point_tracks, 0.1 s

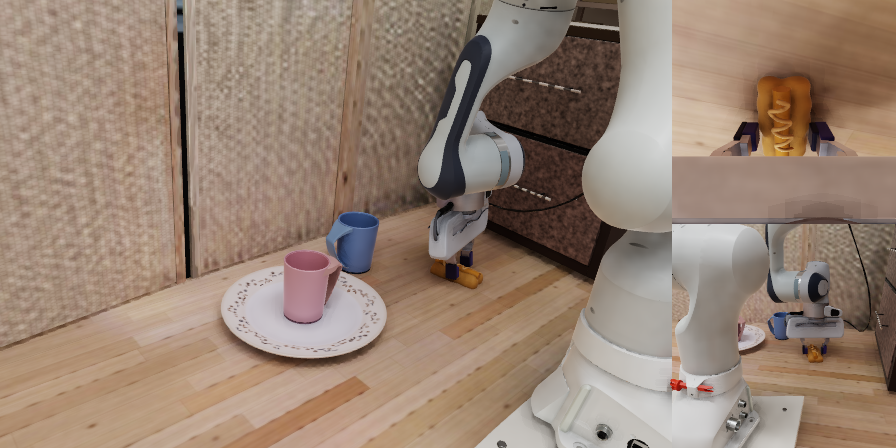R 243 83 1046, 7 95 30, 58 -29 76, 51. Camera 505, 9 -91 -41
0: (459.3, 207.4, 1.010)
1: (452.0, 272.3, 1.019)
2: (466.5, 259.8, 1.073)

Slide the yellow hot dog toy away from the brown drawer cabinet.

0: (451.9, 199.8, 0.982)
1: (448.5, 263.1, 1.005)
2: (456.2, 258.2, 1.027)
